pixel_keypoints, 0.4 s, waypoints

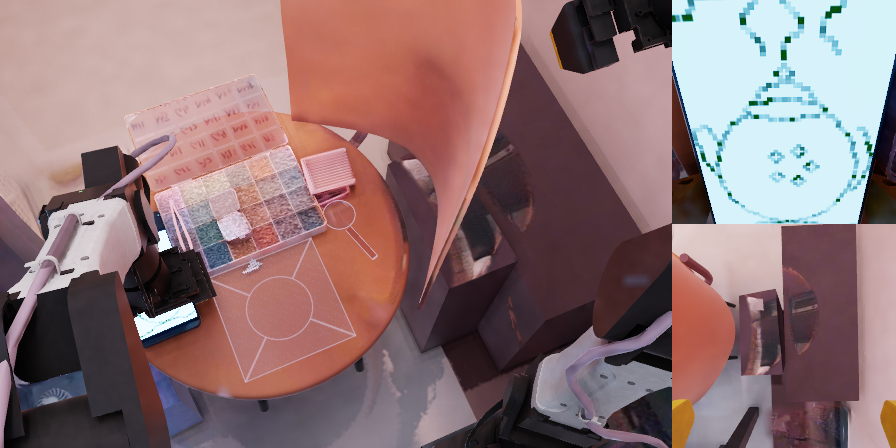R 260 -176 625, -18 2 98, 93 -31 18, 94. L -208 100 811, -2 44 90, 91 -36 19, 75. Camera 785, 0 -44 -90

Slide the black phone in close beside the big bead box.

R867146500727239500832191500 L306568500362603498300640504
